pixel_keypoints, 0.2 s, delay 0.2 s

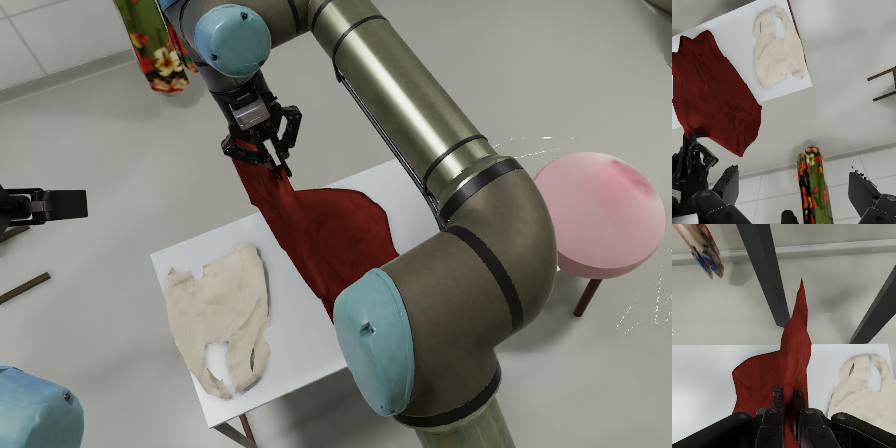R -87 -88 936, 32 68 66, -89 45 -4, 9. L -318 -18 630, -1 -5 100, -100 6 0, 88. Camera 1335, 0 -42 -91

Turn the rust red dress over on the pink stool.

R423317505459405505448414505
